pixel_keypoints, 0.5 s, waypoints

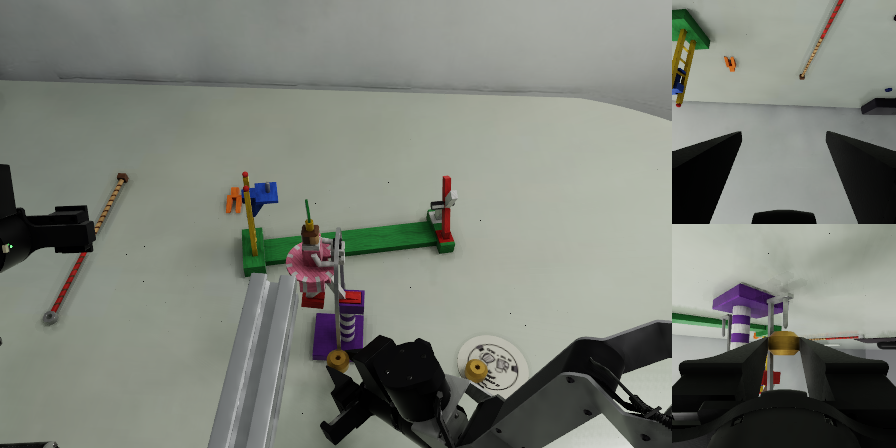R 7 184 699, -56 -14 82, -75 51 -42, 30. L -330 -5 608, -4 -22 97, -100 4 -3, 75. Camera 708, 0 -67 -75

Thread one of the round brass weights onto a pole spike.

R565768506512705497501719516 L151534500169496500257491500
